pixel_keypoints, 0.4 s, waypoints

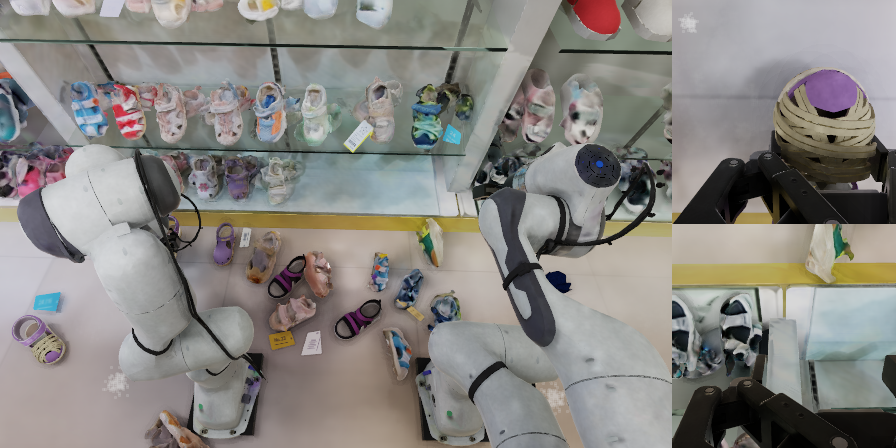R 384 -63 879, 1 7 100, -100 -3 1, 88. L -557 84 1203, 0 48 88, -100 -1 1, 62. Camera 1108, 0 -54 -84

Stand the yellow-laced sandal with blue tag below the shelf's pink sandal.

R684449500 L316518522326541520339541521
